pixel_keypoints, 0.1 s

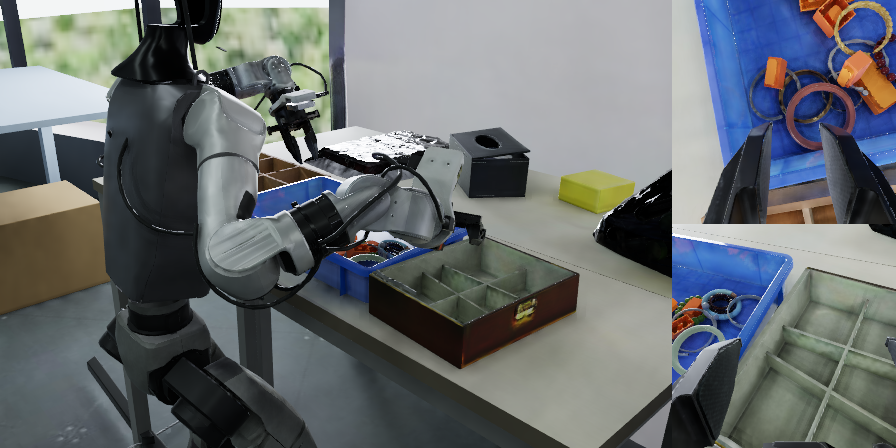R 142 6 848, 38 10 92, 90 19 -40, 82. L -54 -126 1196, 37 92 -14, -86 28 -42, 26. Camera 454, 0 -93 -37

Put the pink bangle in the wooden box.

L460321484461419506488410496
